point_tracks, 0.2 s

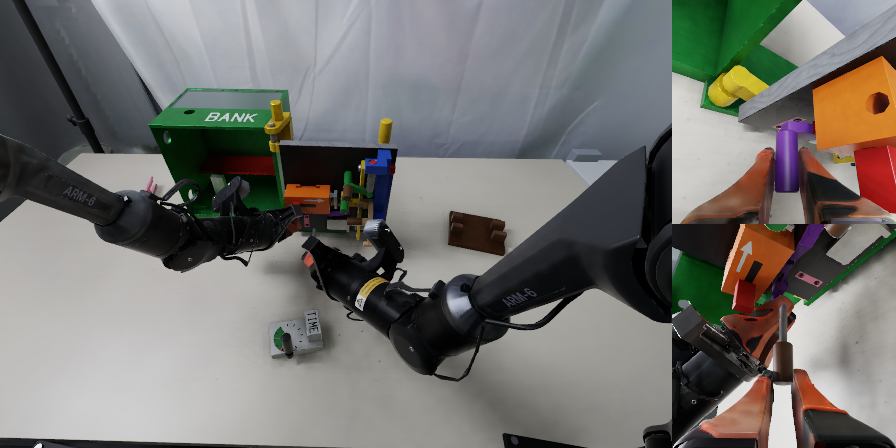R -35 56 491, -60 -28 75, 47 63 61, 13. L -87 6 580, 52 -7 85, 75 -43 -50, 13. Camera 481, 0 -72 -70
0: (364.2, 291.4, 0.401)
1: (309.0, 252.6, 0.481)
2: (319.6, 264.2, 0.501)
10: (240.8, 233.2, 0.478)
11: (296.3, 223.5, 0.572)
12: (284.5, 230.9, 0.589)

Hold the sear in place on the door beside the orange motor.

0: (363.8, 282.6, 0.419)
1: (313.4, 246.5, 0.501)
2: (319.1, 253.6, 0.514)
10: (240.8, 233.2, 0.478)
11: (293.9, 225.0, 0.575)
12: (286.8, 229.4, 0.585)
